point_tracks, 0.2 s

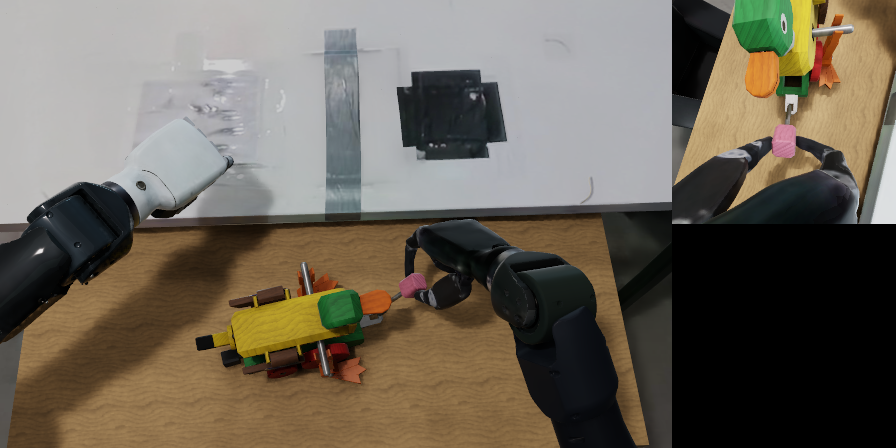R 95 74 892, -35 57 74, -31 -82 48, 21, tips 0 104 169, 1 144 186, -13 98 116, -31 103 119, -51 105 116. L -160 -48 890, 18 23 96, 73 -68 2, 34, tips 37 89 175, 37 141 185, 37 94 119, 53 96 115, 70 102 112. Camera 905, 0 -42 -91
0: (461.3, 229.6, 0.804)
1: (420.2, 299.5, 0.883)
2: (407.9, 270.7, 0.902)
3: (0.000, 0.104, 0.169)
4: (0.001, 0.144, 0.186)
5: (-0.013, 0.098, 0.116)
6: (-0.031, 0.103, 0.119)
7: (-0.051, 0.105, 0.116)
10: (164.5, 153.2, 0.775)
11: (220.7, 169.8, 0.890)
12: (188.2, 199.7, 0.889)
13: (0.037, 0.089, 0.175)
14: (0.037, 0.141, 0.185)
15: (0.037, 0.094, 0.119)
16: (0.053, 0.096, 0.115)
17: (0.070, 0.102, 0.112)

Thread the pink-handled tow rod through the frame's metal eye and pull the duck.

0: (459.2, 232.4, 0.805)
1: (415.1, 294.2, 0.890)
2: (409.1, 280.1, 0.899)
10: (164.4, 153.1, 0.775)
11: (222.4, 168.0, 0.891)
12: (186.4, 201.3, 0.889)
13: (0.037, 0.090, 0.174)
17: (0.070, 0.102, 0.111)
